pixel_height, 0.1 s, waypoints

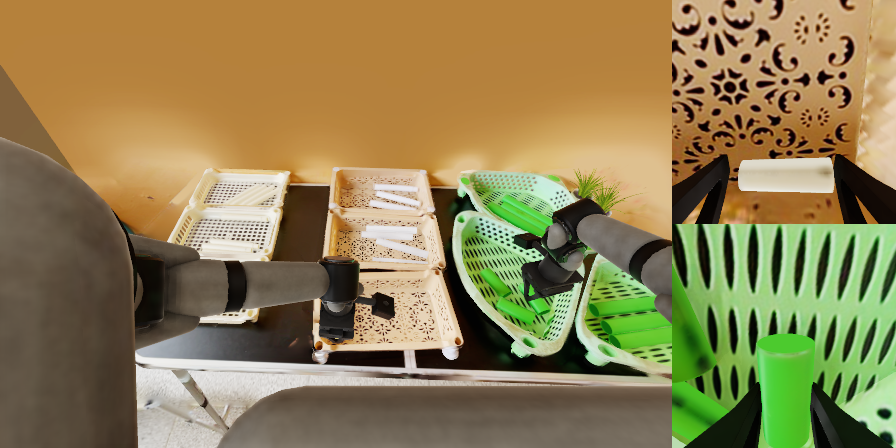R 454 655 412, 0 100 0, 98 0 21, 29. L 5 661 341, -1 100 0, -7 0 -100, 66. Base. Camera 677, 0 72 70, 100 0 0

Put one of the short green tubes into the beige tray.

R537296022499500500494 L338325016500500501502 B500500500
